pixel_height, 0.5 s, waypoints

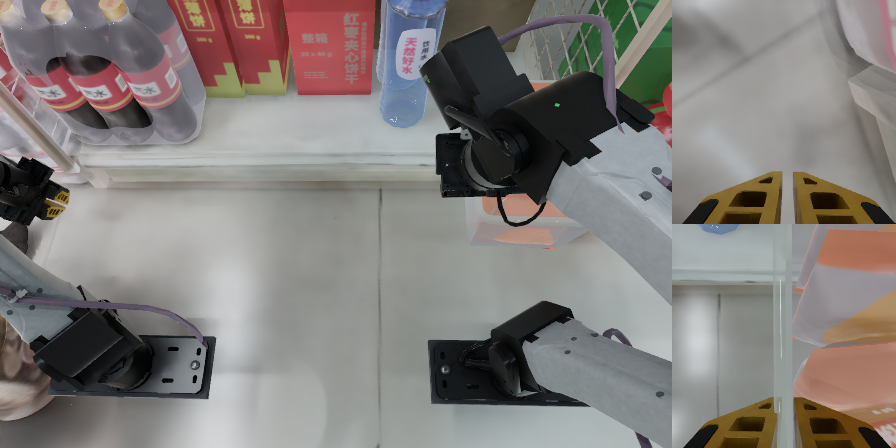R 152 494 305, 13 88 46, 99 -12 -5, 5. L -503 708 383, 13 97 21, 47 -25 85, 4. Camera 783, -3 90 43, 100 3 0

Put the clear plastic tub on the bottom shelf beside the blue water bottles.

R464123277497496500495 L059204074500500500499
